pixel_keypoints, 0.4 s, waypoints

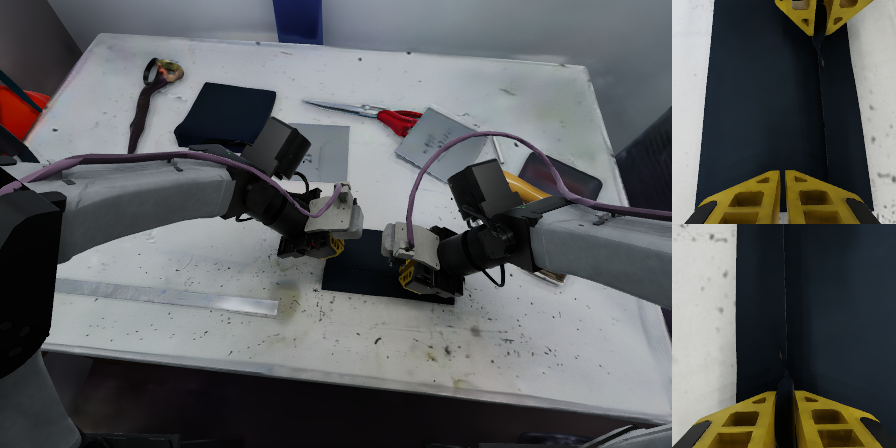R 113 81 604, -56 35 75, 12 -86 49, 9. L 1 34 609, 66 44 61, -13 87 -48, 3. Camera 600, 0 -48 -88

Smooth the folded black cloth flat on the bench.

R631542498569595491570554506 L445483504499545502501522506
